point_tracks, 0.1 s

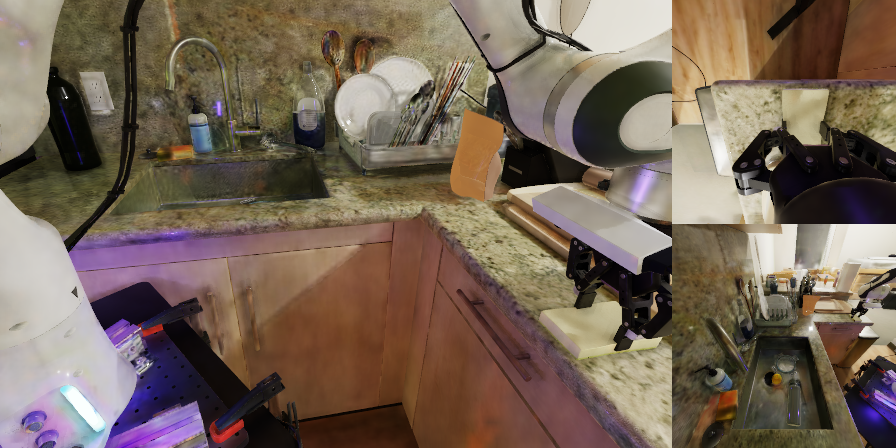R 341 131 449, 1 89 46, -17 -46 87, 58. Camera 341, 0 -88 -47
0: (636.3, 246.0, 0.393)
1: (627.6, 348.8, 0.415)
2: (576.8, 305.5, 0.483)

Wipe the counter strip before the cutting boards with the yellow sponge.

0: (635.4, 248.4, 0.393)
1: (611.8, 338.6, 0.432)
2: (587.5, 317.8, 0.465)
